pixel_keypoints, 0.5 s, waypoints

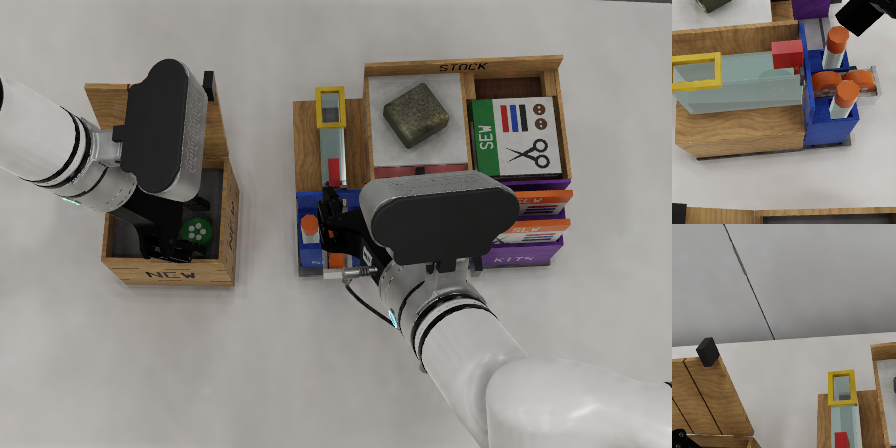R 15 -21 762, -31 -45 84, 95 -10 29, 31. L -134 1 825, 34 27 90, -4 96 -27, 37. Camera 905, 0 -28 -96

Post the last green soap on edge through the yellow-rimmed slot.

R620701493508592471562580489 L291448516360522520363492508
